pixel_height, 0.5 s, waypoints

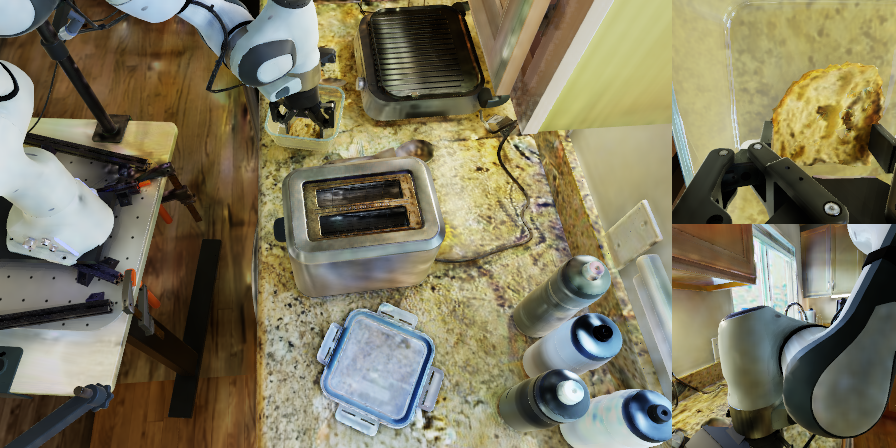R -75 870 686, 1 100 -6, 99 -2 -16, 75. Camera 883, -1 89 46, 100 1 0

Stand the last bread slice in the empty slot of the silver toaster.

R305115055509501500501
